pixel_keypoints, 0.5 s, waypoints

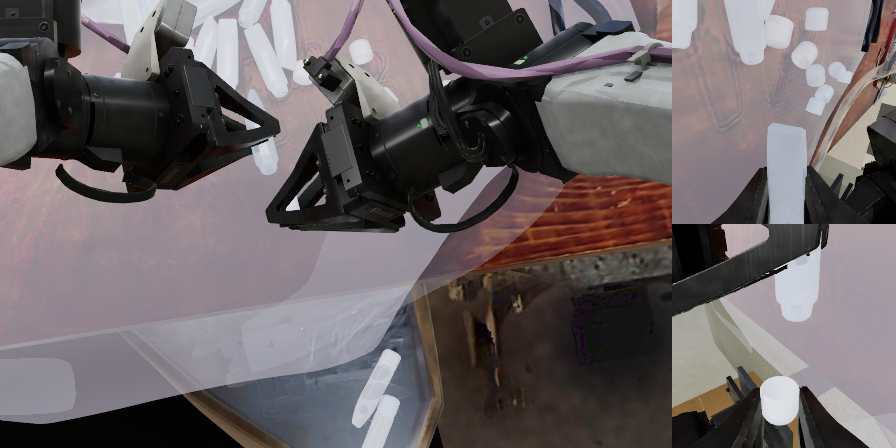R -31 -8 651, -79 39 48, 57 17 81, 17. L -61 -68 689, 78 1 63, 57 -42 -70, 16. Camera 689, 0 -31 -95

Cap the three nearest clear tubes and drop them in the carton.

R588362507438462515454469494 L270339483431347487418366472
